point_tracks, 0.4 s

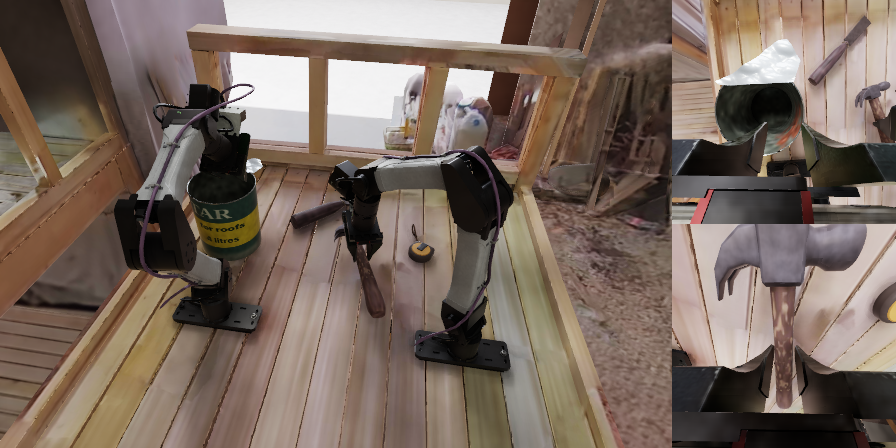R 63 78 1052, -6 60 80, 99 -6 13, 32. L -250 -121 1014, 16 12 98, 97 15 -18, 54. Camera 781, 0 -78 -62
0: (366.8, 226.6, 0.957)
1: (350.8, 255.7, 1.049)
2: (371.0, 254.2, 1.056)
10: (210.9, 161.1, 0.896)
11: (247.5, 176.3, 1.007)
12: (219.2, 172.5, 1.020)

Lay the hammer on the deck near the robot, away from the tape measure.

0: (362.8, 239.3, 0.980)
1: (355.2, 265.2, 1.077)
2: (362.9, 264.6, 1.078)
10: (215.5, 170.1, 0.895)
11: (253.6, 174.9, 1.004)
12: (229.1, 171.1, 1.019)
